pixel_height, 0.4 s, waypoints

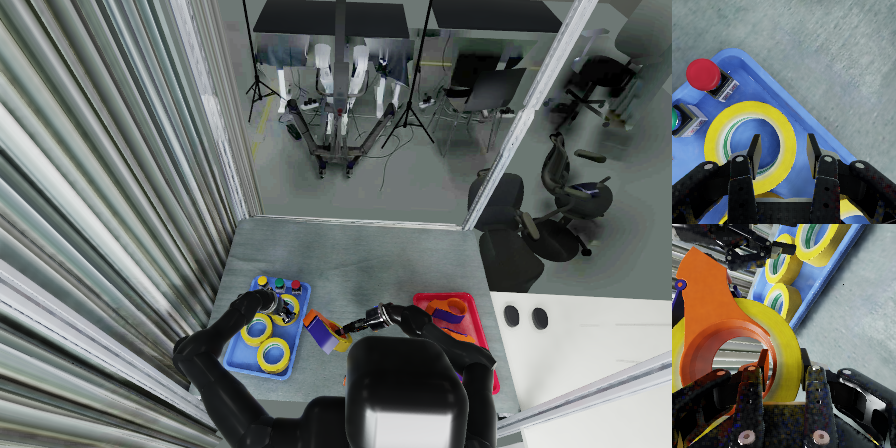R 37 1131 426, -85 51 -15, 42 82 40, 31. L -151 1188 533, 36 90 25, 57 0 -82, 47. Camera 1284, 1 78 62, 100 -2 0

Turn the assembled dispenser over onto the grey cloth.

R341336111545497461469 L290311092499500500501
